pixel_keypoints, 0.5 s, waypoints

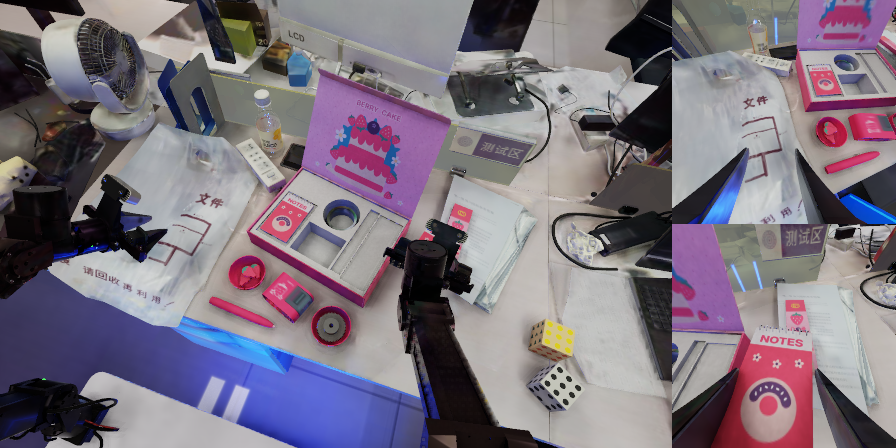R 200 61 721, 37 -35 86, 89 41 -22, 78. L -363 3 687, 47 -18 86, 79 52 -33, 47. Camera 756, 0 -52 -85

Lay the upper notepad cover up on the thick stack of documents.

R669524596645483579681503590 L253522500330517499307488501
